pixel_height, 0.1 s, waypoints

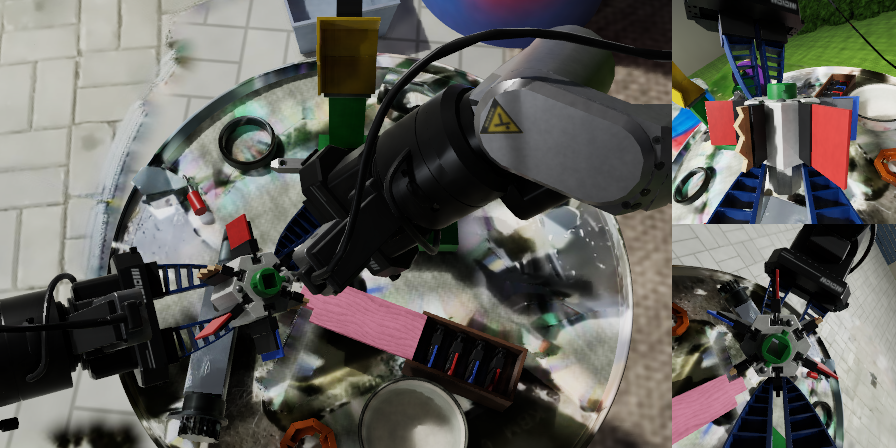R -42 642 254, -65 75 -11, -63 -46 63, 8. L -97 676 224, 91 26 32, 26 26 -93, 30. Camera 797, 0 91 41, 100 0 0

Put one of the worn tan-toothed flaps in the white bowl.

R315243193500499498492 L233297121499500501470
